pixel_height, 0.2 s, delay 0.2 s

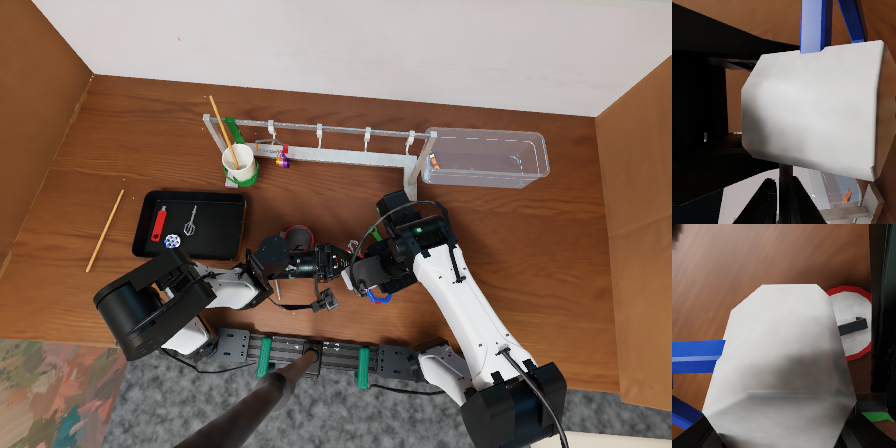R 96 726 148, -24 97 -6, -43 -5 90, 41. L 53 709 172, 99 8 7, -8 100 3, 5. Camera 871, 1 94 34, 100 -1 0

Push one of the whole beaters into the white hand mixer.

R376275145501500501459 L357262162500500500512
